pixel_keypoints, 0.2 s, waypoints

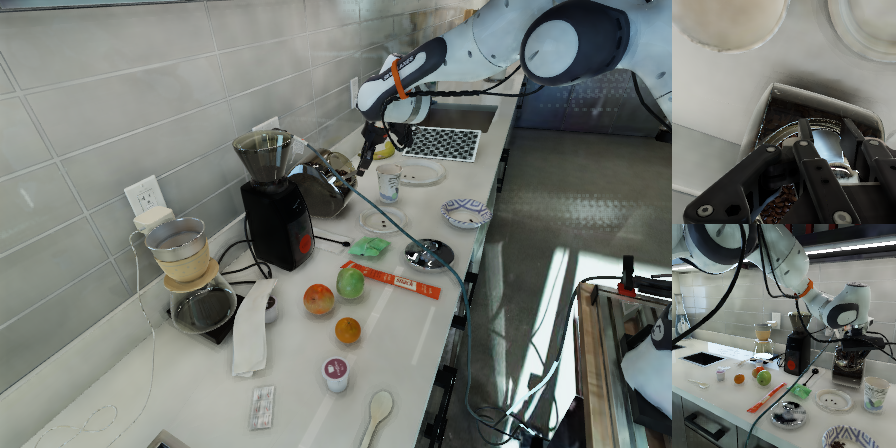R 78 -170 1070, -26 70 66, -12 66 -74, 27. Camera 593, -7 -84 -54

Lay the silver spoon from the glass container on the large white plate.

R538367497526414489526420508
